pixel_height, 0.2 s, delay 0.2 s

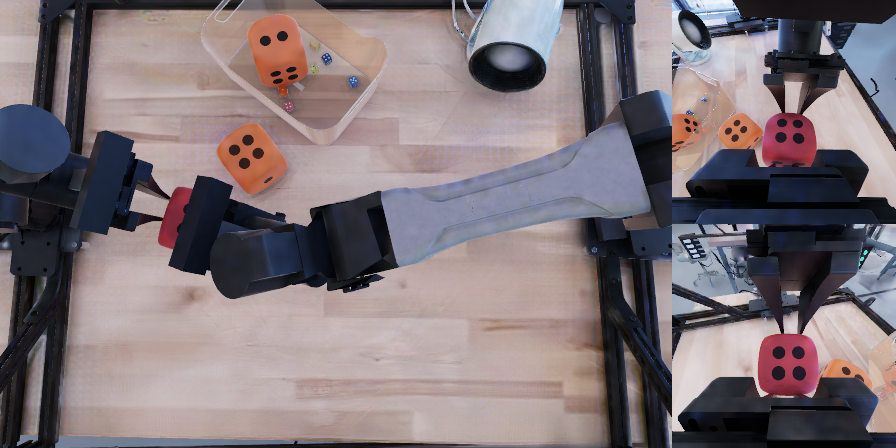R -143 575 54, -77 59 23, 27 -1 96, 24. L -235 551 91, 67 72 -15, -22 0 -98, 25. Camera 695, -1 99 12, 100 1 0

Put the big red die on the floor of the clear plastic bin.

R235185197499480507501 L176173200500488491499
